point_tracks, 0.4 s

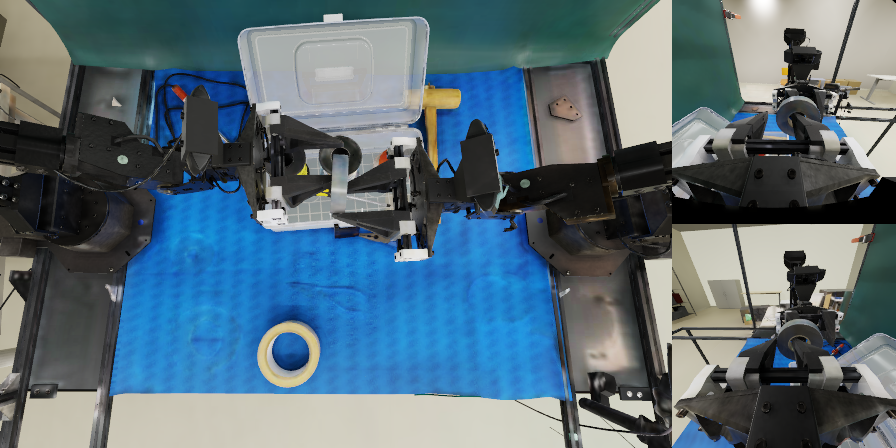R 12 -26 422, -100 4 -3, -4 -98 21, 23. L -6 -80 431, 100 -6 -1, 6 98 -20, 37. Camera 678, 0 -20 -98
0: (440.4, 200.1, 0.426)
1: (346.4, 220.4, 0.418)
2: (344.6, 187.0, 0.427)
10: (237.5, 166.8, 0.432)
11: (332.4, 182.5, 0.425)
12: (330.1, 140.4, 0.436)

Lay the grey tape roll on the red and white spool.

0: (464.5, 194.5, 0.425)
1: (369.2, 206.4, 0.429)
2: (368.4, 191.3, 0.434)
10: (178.7, 168.2, 0.433)
11: (272.7, 186.2, 0.426)
12: (271.6, 139.0, 0.440)
